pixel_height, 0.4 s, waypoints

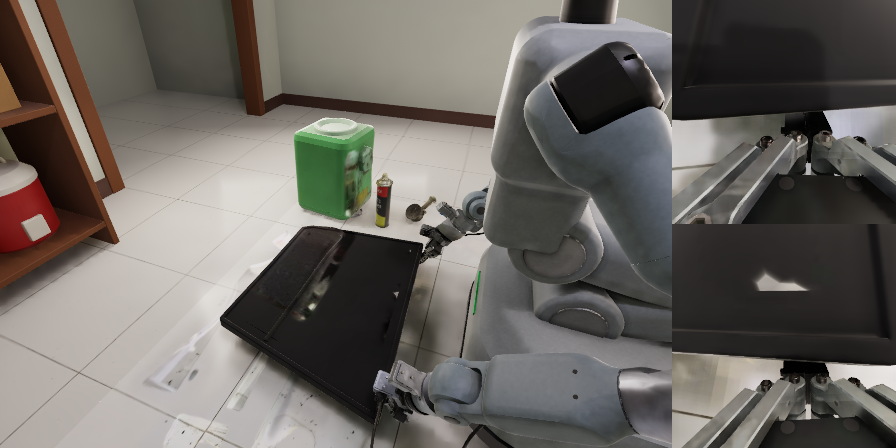R 282 826 978, -55 84 3, 22 10 97, 0. L 112 825 474, -32 85 42, 39 -29 87, 0. Camera 852, 0 56 83, 100 0 0

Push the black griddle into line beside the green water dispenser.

R415264027498503501500 L368399038500498504500
